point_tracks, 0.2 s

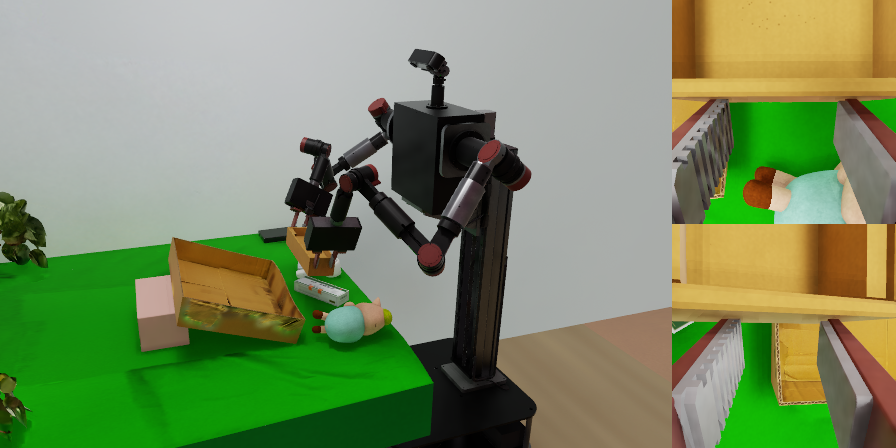R -128 21 2003, -33 92 -21, -82 -39 -42, 28. L -35 112 1740, -23 74 63, 94 1 33, 39. Camera 905, 0 -94 -34
0: (309.5, 197.0, 2.028)
1: (303.4, 233.1, 2.013)
2: (291.0, 227.5, 1.993)
10: (333.1, 232.3, 1.665)
11: (333.5, 263.0, 1.750)
12: (313.7, 263.3, 1.730)

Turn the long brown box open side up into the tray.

0: (305.7, 197.3, 2.023)
1: (298.7, 233.3, 2.008)
2: (286.4, 227.4, 1.988)
10: (327.7, 232.2, 1.664)
11: (327.7, 262.8, 1.750)
12: (308.0, 262.7, 1.731)
